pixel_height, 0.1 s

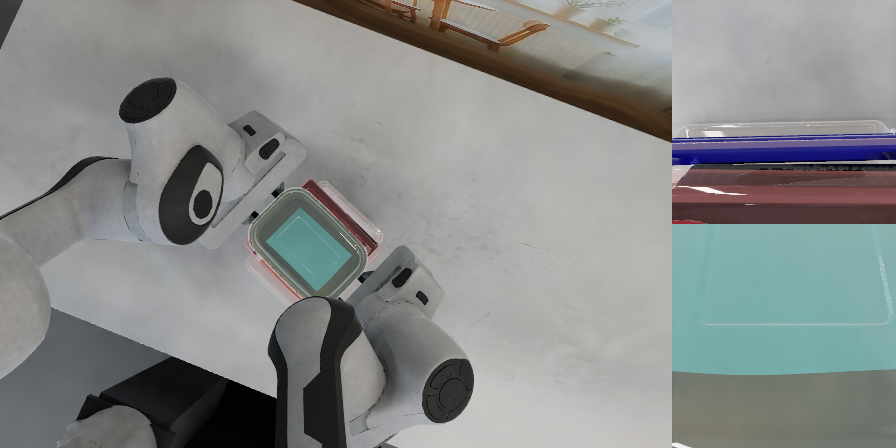R 19 803 -28, -33 88 33, 70 0 72, 38. L -108 803 99, 34 89 -30, 69 -2 72, 36. Camera 973, 0 100 9, 100 0 0

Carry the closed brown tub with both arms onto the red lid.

R348289168501500501501 L271211160497501499501
